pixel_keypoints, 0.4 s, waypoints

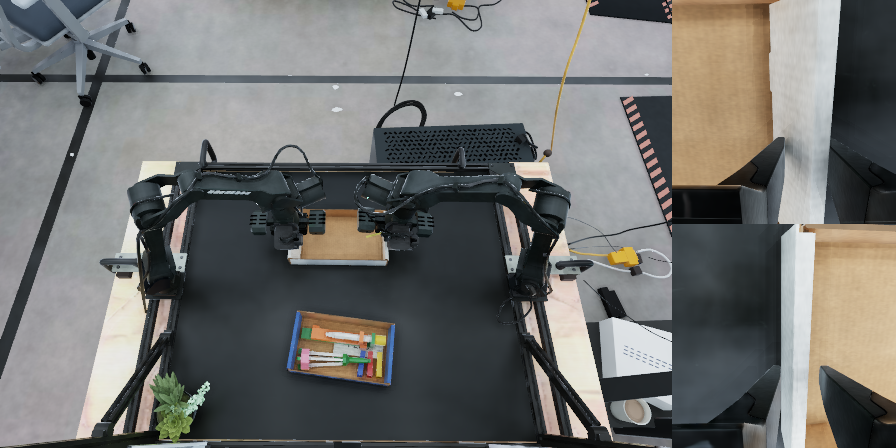R 136 24 1061, -15 42 89, -99 -8 -13, 21. L -114 24 1080, 7 42 90, -100 1 8, 20. Camera 1025, 0 -42 -91

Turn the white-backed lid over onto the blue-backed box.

R568481492560512493542510490 L453486505452515504463515506
